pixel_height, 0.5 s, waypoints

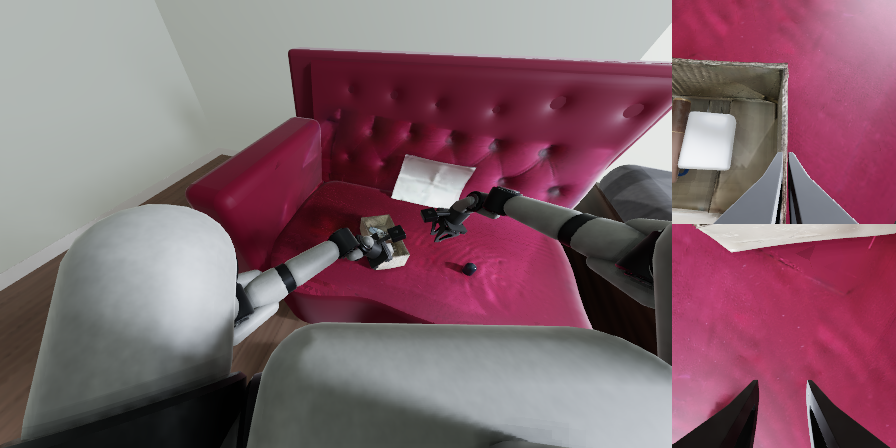R 356 544 462, -25 97 0, -6 -1 100, 31. L 180 567 387, 69 71 16, 22 0 -98, 3. Base. Camera 643, 0 72 69, 100 0 0

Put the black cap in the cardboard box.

R454242100500501495509 L388258074499500501497 B500500500
